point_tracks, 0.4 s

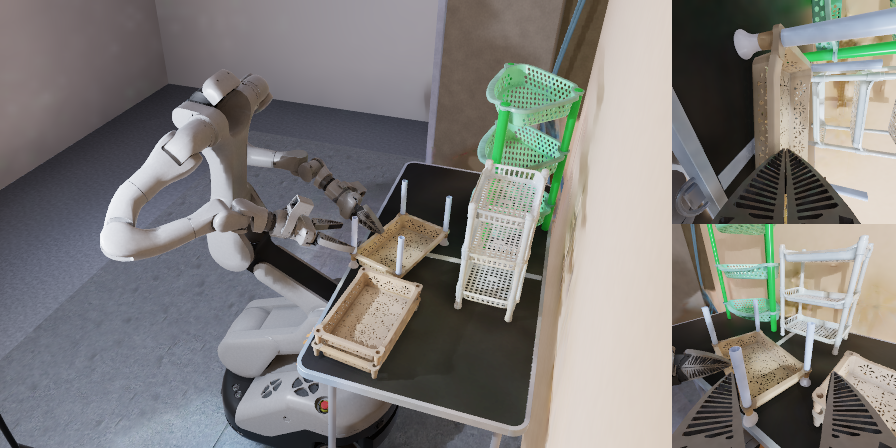R 28 40 1846, 88 19 43, 27 54 -80, 119. L 151 21 2083, 70 65 -29, 30 -64 -71, 0. Camera 1253, 0 -83 -56
0: (309.7, 229.6, 1.795)
1: (339.1, 224.7, 1.902)
2: (351.9, 250.2, 1.791)
10: (355.3, 207.8, 2.118)
11: (381.1, 228.4, 2.076)
12: (379.1, 232.1, 2.090)

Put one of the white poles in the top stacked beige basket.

0: (307.6, 222.8, 1.839)
1: (332.8, 213.6, 1.951)
2: (351.0, 236.7, 1.846)
10: (354.9, 208.5, 2.120)
11: (380.5, 229.5, 2.079)
12: (378.5, 233.1, 2.093)
